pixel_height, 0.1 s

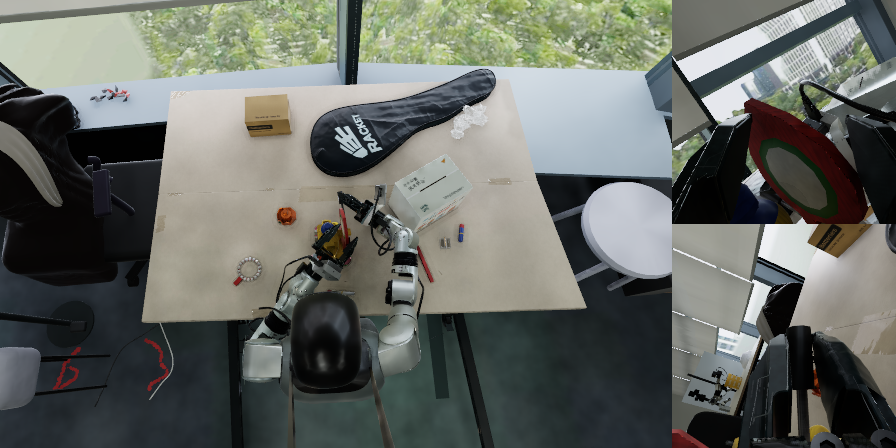R 13 926 408, -81 -6 58, 19 92 36, 14. L 21 849 273, 64 -33 69, 73 54 -42, 53. Camera 1039, 0 94 33, 100 0 0

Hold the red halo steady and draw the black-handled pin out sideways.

R348198125519505485486 L346234190500500500501
